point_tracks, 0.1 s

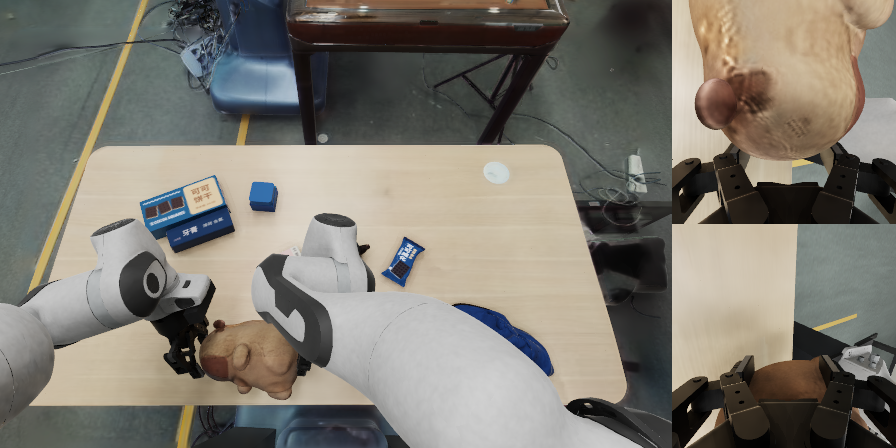R -70 275 745, -21 86 46, 2 48 -88, 58. L -277 278 744, 26 83 49, 3 50 -87, 62. Camera 892, -1 -40 -92
0: (312.6, 313.3, 0.689)
1: (303.5, 342.0, 0.779)
2: (301.0, 372.4, 0.710)
10: (174.7, 317.0, 0.686)
11: (196.4, 375.1, 0.709)
12: (208.1, 342.5, 0.780)

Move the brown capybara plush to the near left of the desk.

0: (276.1, 304.0, 0.697)
1: (270.4, 333.4, 0.787)
2: (264.7, 362.6, 0.718)
10: (146.5, 308.4, 0.693)
11: (168.3, 366.8, 0.713)
12: (183.1, 335.6, 0.785)
